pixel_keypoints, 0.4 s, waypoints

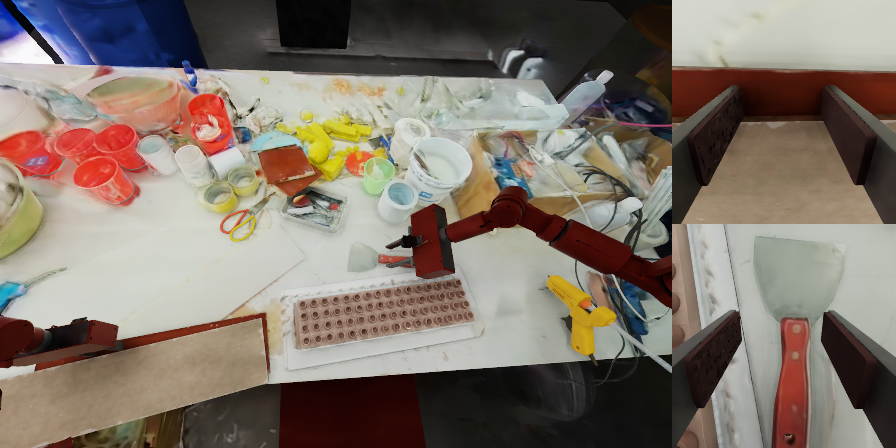R 154 88 714, -55 35 76, 5 -89 45, 49. L -548 298 615, -6 50 86, 97 -17 16, 48. Camera 739, 7 -45 -89

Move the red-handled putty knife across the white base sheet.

R610529526574566522573527527 L220666471271678465261681477
